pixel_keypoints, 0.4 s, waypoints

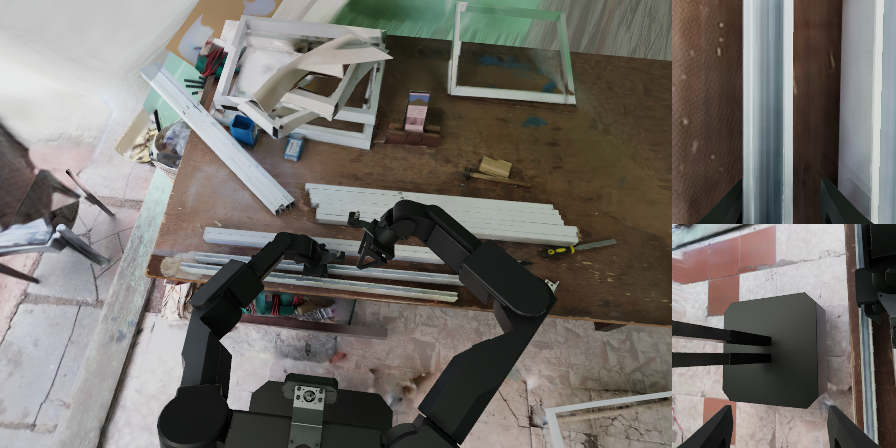R 65 87 1036, -56 61 56, 11 -62 78, 49. L -33 150 1337, 40 46 79, -9 88 -47, 36. Camera 1297, 2 -44 -90

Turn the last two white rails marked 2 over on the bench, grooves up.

R556509500525567497526537503 L469526464485563467488532470
